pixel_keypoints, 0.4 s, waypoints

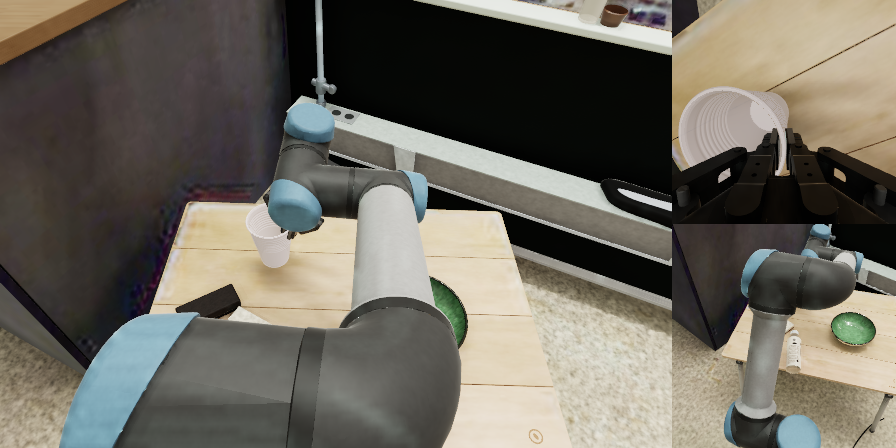R -95 13 899, -20 58 79, 86 49 -15, 6. Camera 822, 2 -66 -75

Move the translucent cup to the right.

R461462516450513514458521515
